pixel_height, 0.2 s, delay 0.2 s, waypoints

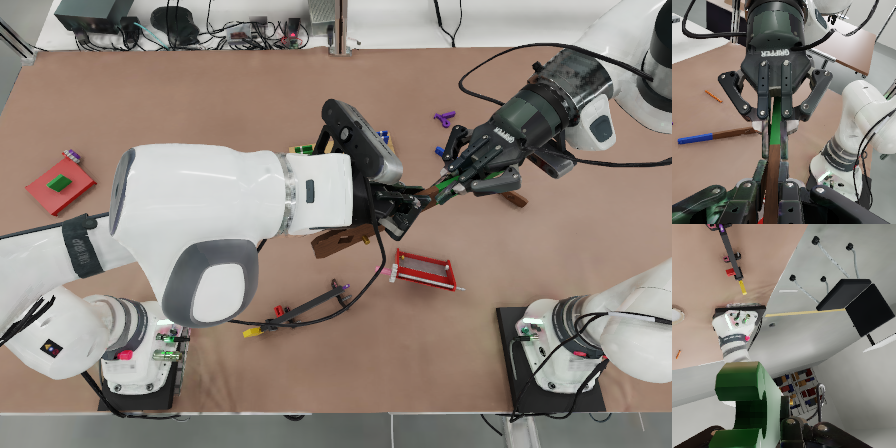R 147 432 211, -74 42 -52, 43 -30 -85, 10. L 109 423 195, 81 53 24, 44 -29 -85, 10. Camera 934, -1 94 35, 100 1 0

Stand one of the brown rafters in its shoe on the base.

R442193502499499500490 L420195511501500501490
